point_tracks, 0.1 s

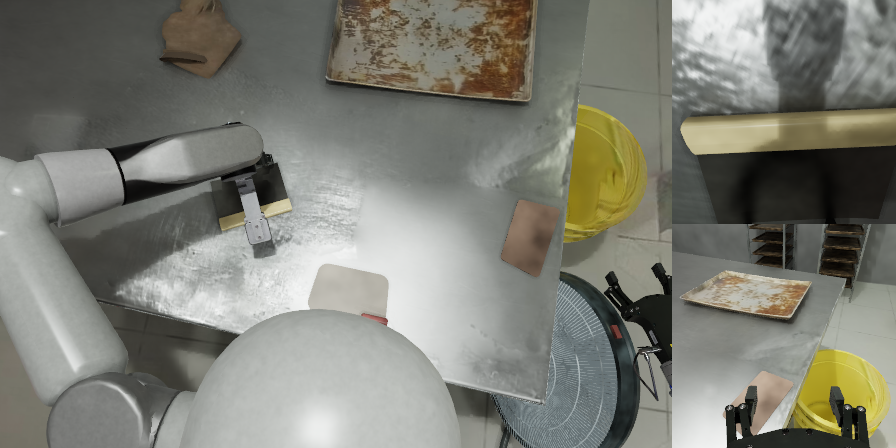R 477 84 811, -16 -84 52, 98 -17 4, 69. L -186 -120 1067, -9 -1 100, -96 27 -8, 69. Camera 1009, 0 -27 -96
0: (675.1, 350.4, 0.748)
1: (609.4, 282.1, 0.809)
2: (663.7, 272.4, 0.812)
10: (241.1, 159.9, 0.947)
11: (225.9, 172.0, 1.063)
12: (267.6, 160.8, 1.070)

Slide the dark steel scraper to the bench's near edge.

10: (247.3, 167.8, 0.943)
11: (233.7, 176.1, 1.061)
12: (276.5, 170.5, 1.064)
